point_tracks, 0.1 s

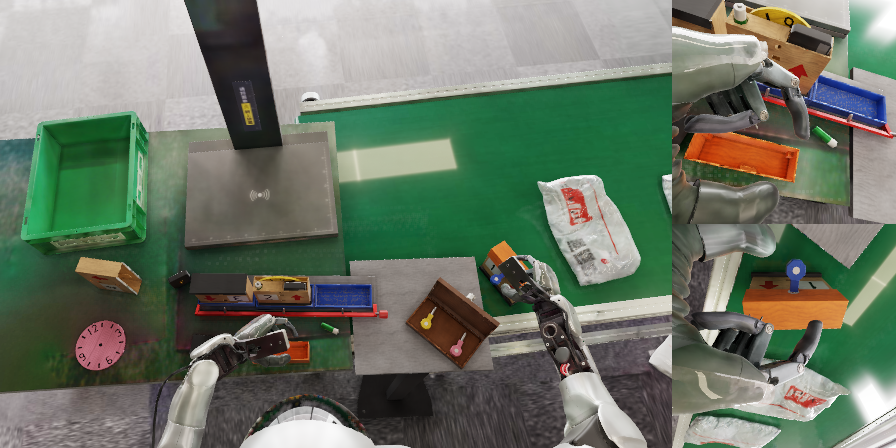R 442 132 1229, -53 7 84, 38 -87 32, 61, tips 22 104 123, 22 176 123, 2 108 56, -15 114 66, -36 110 60. L -110 286 1143, 74 53 41, -32 82 -47, 36, tips 21 -111 124, 23 -157 127, 2 -109 60, -15 -115 69, -37 -114 64. Camera 1300, -1 -43 -90
0: (553.6, 276.8, 1.127)
1: (506.2, 290.6, 1.216)
2: (514.8, 261.7, 1.242)
3: (0.022, 0.104, 0.123)
4: (0.022, 0.176, 0.123)
5: (0.002, 0.108, 0.056)
6: (-0.015, 0.114, 0.066)
7: (-0.036, 0.110, 0.060)
10: (247.8, 322.8, 1.094)
11: (285.0, 356.8, 1.130)
12: (293.8, 334.3, 1.156)
13: (0.021, -0.111, 0.124)
14: (0.023, -0.157, 0.127)
15: (0.002, -0.109, 0.060)
16: (-0.015, -0.115, 0.069)
17: (-0.037, -0.114, 0.064)

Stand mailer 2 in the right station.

0: (549.2, 274.6, 1.124)
1: (502.0, 290.2, 1.211)
2: (510.0, 258.8, 1.238)
3: (0.022, 0.105, 0.123)
4: (0.022, 0.175, 0.123)
10: (247.9, 322.9, 1.094)
11: (285.0, 356.9, 1.130)
12: (293.9, 334.2, 1.157)
